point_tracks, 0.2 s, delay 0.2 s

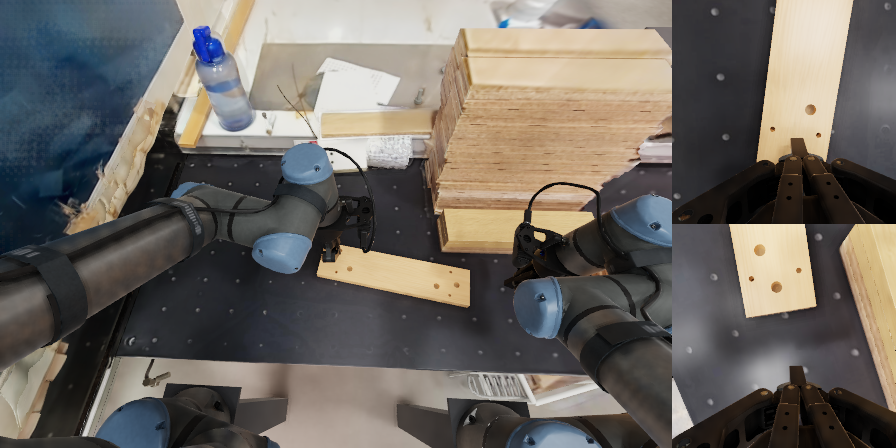R 392 133 681, -13 45 88, 35 -81 47, 0. L 0 63 727, 16 51 85, -6 86 -51, 0. Camera 742, -1 -49 -87
0: (552.2, 265.7, 0.575)
1: (511.1, 287.5, 0.676)
2: (511.9, 279.3, 0.685)
10: (326.9, 225.0, 0.626)
11: (335.8, 254.2, 0.722)
12: (336.3, 246.7, 0.732)

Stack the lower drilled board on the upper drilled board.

0: (537.7, 264.8, 0.584)
1: (501.3, 287.0, 0.685)
2: (501.8, 278.9, 0.694)
10: (319.8, 225.6, 0.634)
11: (327.8, 254.1, 0.731)
12: (328.8, 246.6, 0.741)
